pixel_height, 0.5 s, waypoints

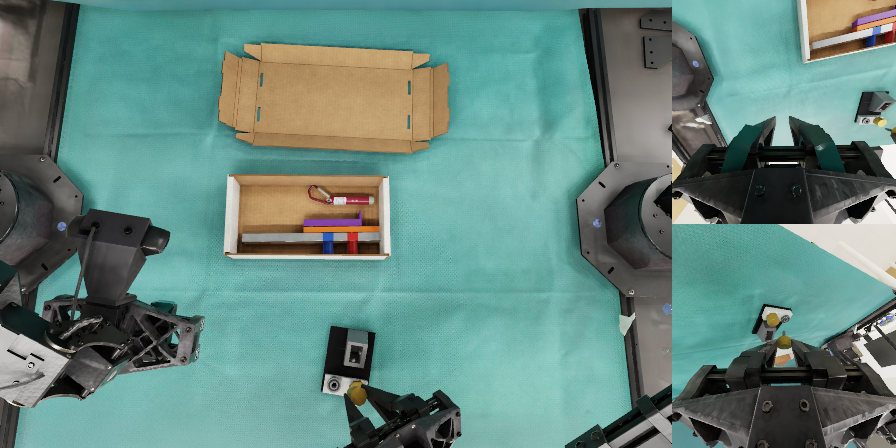R 43 604 -103, -47 78 41, -87 -33 -36, 22. L -206 560 -2, 2 99 17, 99 0 -15, 21. Camera 684, 2 98 20, 100 -2 0

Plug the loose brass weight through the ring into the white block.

R335395065516456461479 L153317124500499500499
